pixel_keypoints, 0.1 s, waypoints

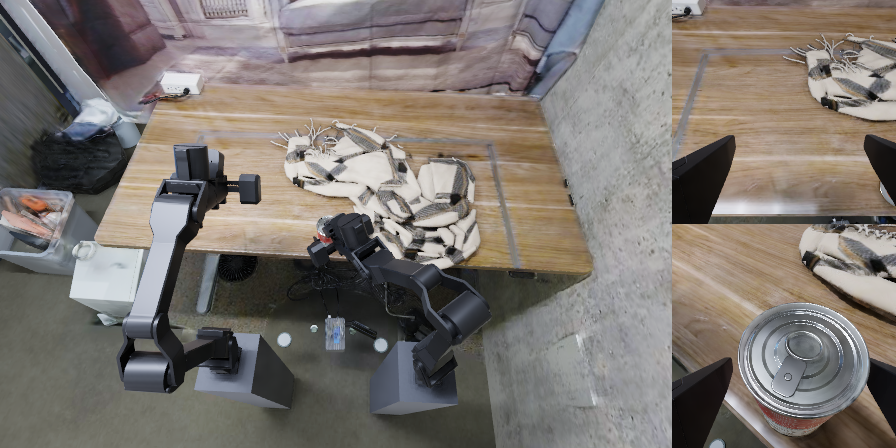R -18 21 984, -47 -31 83, 82 -49 29, 86. L -250 -99 815, 6 -33 94, 100 4 -5, 86. Camera 942, 0 -50 -87

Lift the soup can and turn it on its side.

R514533503477524502508497502 L372456500415438499371435500
